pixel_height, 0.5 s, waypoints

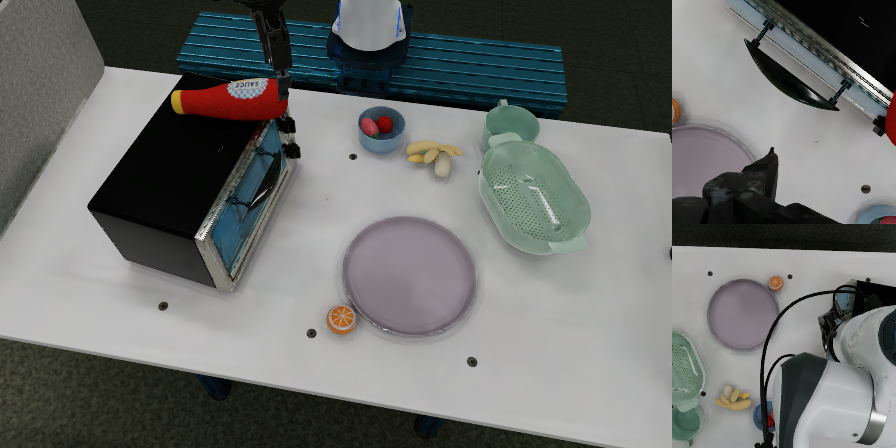R -97 542 623, 1 100 2, -32 -2 95, 83. Camera 918, 0 84 55, 100 1 0

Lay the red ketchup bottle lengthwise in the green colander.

R233074304497533501500
